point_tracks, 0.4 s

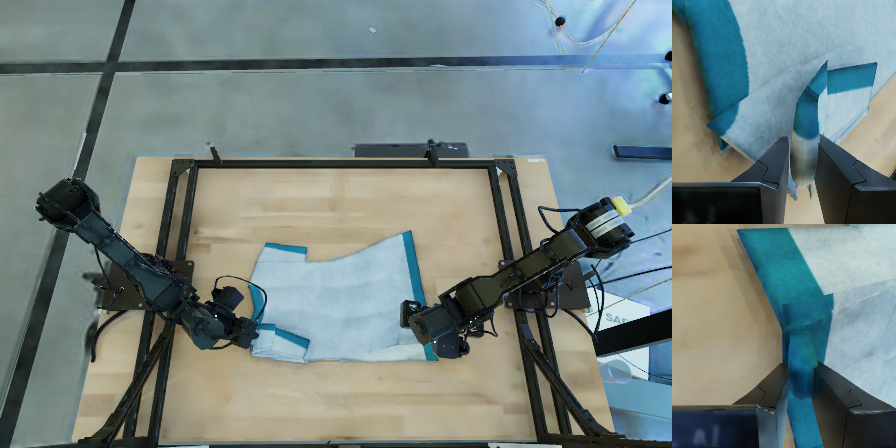R 225 239 989, -15 39 91, -98 -16 -10, 11. L -199 263 974, 64 44 63, 70 1 -72, 12. Camera 1049, 1 -41 -91
0: (450.5, 314.4, 0.881)
1: (436.4, 324.9, 0.991)
2: (423.8, 323.2, 0.988)
10: (209.0, 320.9, 0.898)
11: (255.2, 337.2, 0.962)
12: (247.8, 334.5, 0.985)

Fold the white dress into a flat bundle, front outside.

0: (445.7, 309.2, 0.895)
1: (432.2, 316.2, 1.009)
2: (424.2, 315.4, 1.007)
10: (211.8, 313.0, 0.912)
11: (255.5, 330.4, 0.979)
12: (250.8, 329.0, 0.993)
